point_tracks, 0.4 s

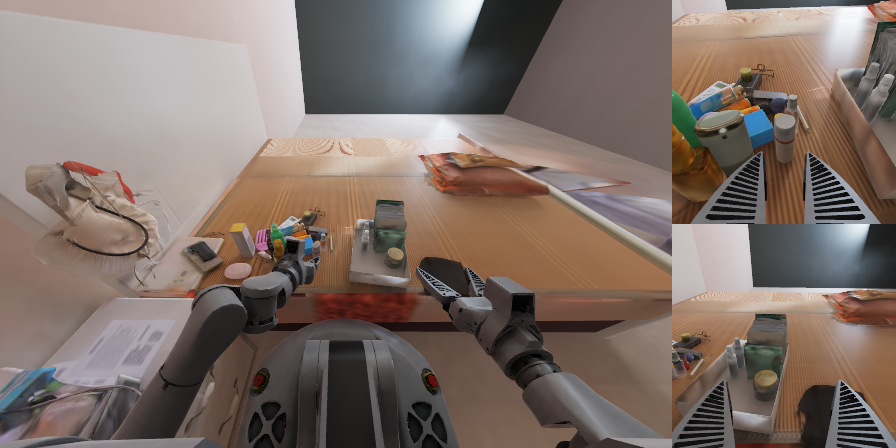R 285 127 500, 0 -34 94, 100 -1 0, 119. L -92 124 676, 14 -5 99, 98 12 -14, 45. Base. Camera 643, 0 -75 -66
0: (474.1, 305.7, 0.387)
1: (416.8, 272.0, 0.500)
2: (469.1, 271.7, 0.500)
10: (299.4, 267.8, 0.558)
11: (319.3, 259.7, 0.672)
12: (301.9, 257.1, 0.681)
base: (0.000, 0.000, 0.000)

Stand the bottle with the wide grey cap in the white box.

0: (474.1, 305.7, 0.388)
1: (416.8, 272.0, 0.500)
2: (469.0, 271.7, 0.500)
10: (303.0, 267.2, 0.580)
11: (322.1, 259.7, 0.694)
12: (305.0, 257.1, 0.703)
